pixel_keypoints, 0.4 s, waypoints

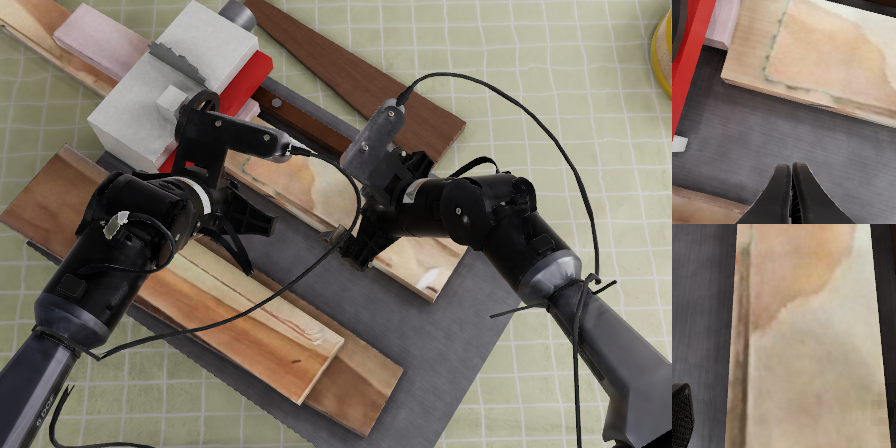R 18 -17 857, -52 -1 85, 54 -78 32, 84. L -116 -28 797, 16 -11 98, 94 32 -11, 0. Camera 934, 0 -36 -93

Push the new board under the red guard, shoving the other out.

R639511468553574482601470479 L384479512429479510411471511
